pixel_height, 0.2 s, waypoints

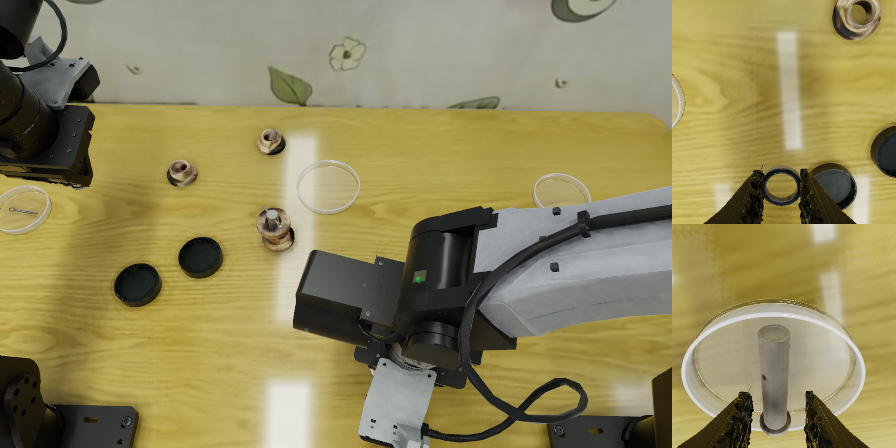R 74 535 182, 4 97 23, -96 -2 26, 28. L -287 442 346, 1 98 20, 100 0 -8, 20. Camera 564, 0 84 54, 100 0 0

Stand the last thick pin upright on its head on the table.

R407352020498501497499 L076175122500500500480
